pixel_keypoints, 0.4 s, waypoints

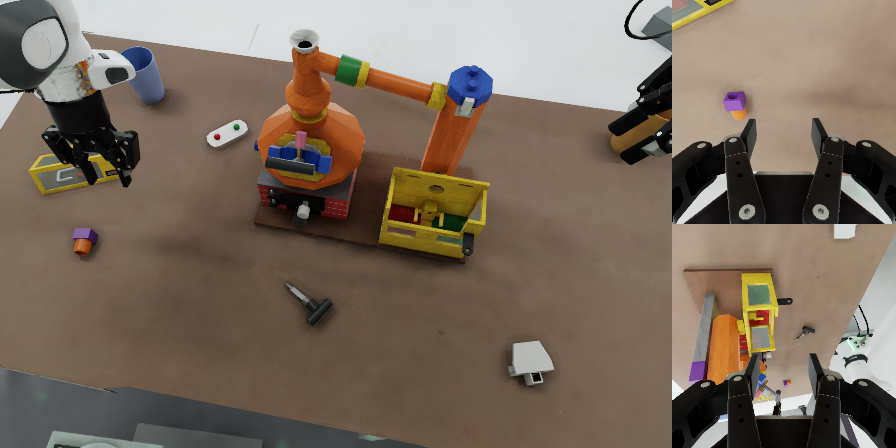R 348 -100 516, -54 46 71, -12 79 -61, 48. L -386 -76 732, -4 70 72, 100 8 -2, 56. Camera 763, 1 -46 -89

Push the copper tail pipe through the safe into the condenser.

R884269501778347503795407498 L218376602262469568218466567
